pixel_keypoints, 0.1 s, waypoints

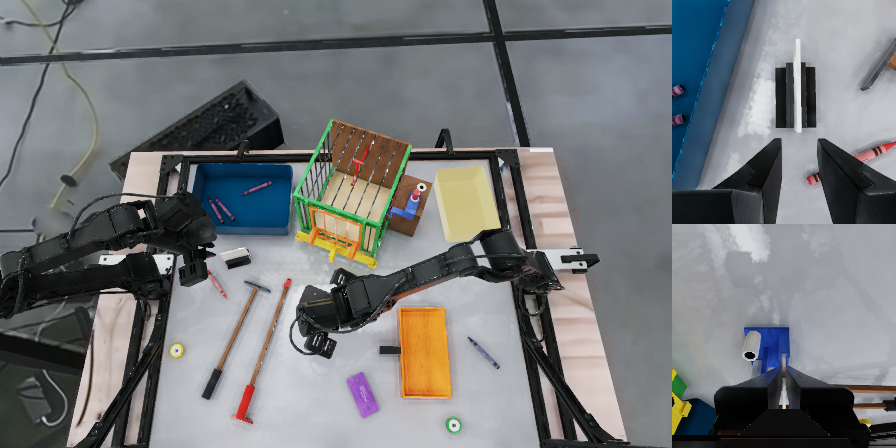R -31 206 965, -37 24 90, -37 85 -37, 2. L -297 62 989, 40 27 87, 26 88 -39, 19. Camera 1026, -1 -40 -92

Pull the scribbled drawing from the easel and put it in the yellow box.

R506627479487626480485635483 L338522499376549501374530498
